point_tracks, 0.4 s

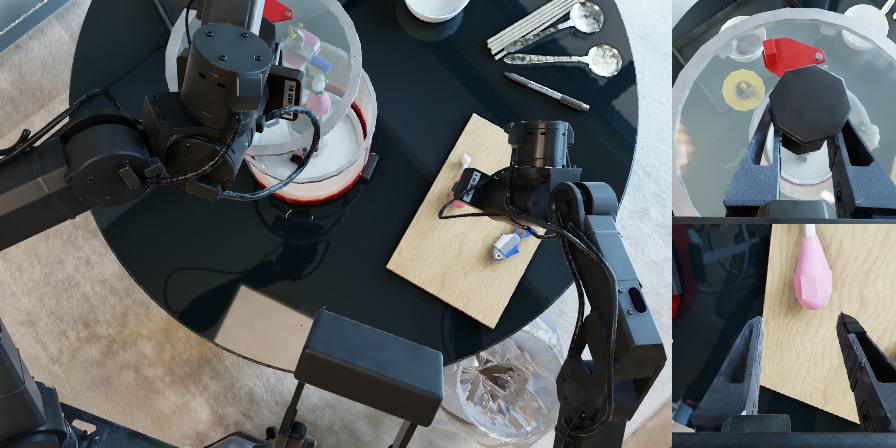R 200 -40 896, -26 -10 96, 89 37 27, 44. L -76 -179 615, 16 -70 70, 98 20 -2, 26. Camera 960, 0 -16 -99
0: (516.3, 201.9, 0.781)
1: (453.9, 188.1, 0.887)
2: (490.1, 205.0, 0.905)
10: (226.8, 113.9, 0.531)
11: (282.4, 50.6, 0.614)
12: (238.2, 41.8, 0.615)

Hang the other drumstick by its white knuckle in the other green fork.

0: (508.4, 196.1, 0.785)
1: (449.8, 182.1, 0.893)
2: (488.6, 195.6, 0.909)
10: (226.6, 114.2, 0.531)
11: (269.9, 48.7, 0.616)
12: (250.5, 44.8, 0.616)
